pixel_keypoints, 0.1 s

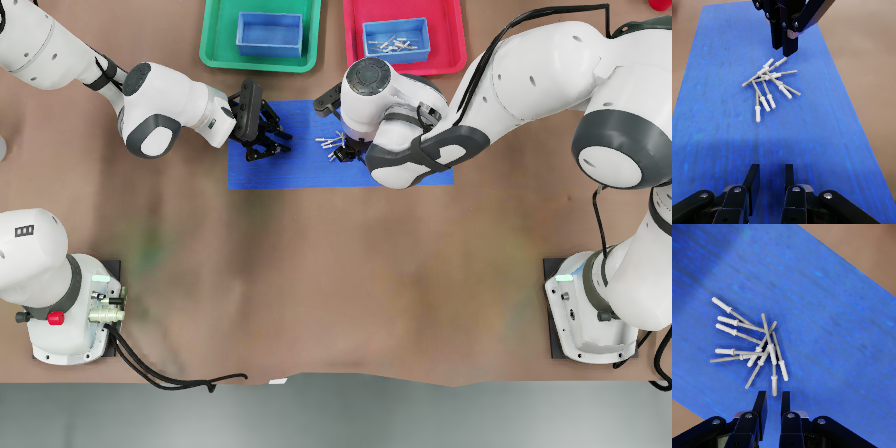R 55 -153 1292, 1 22 97, 79 -59 13, 16. L -111 -176 1316, 70 23 67, -11 97 -22, 24. Camera 1257, -1 -23 -97

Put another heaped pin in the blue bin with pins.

R527363503517403503533386503 L405351502448395501450363502
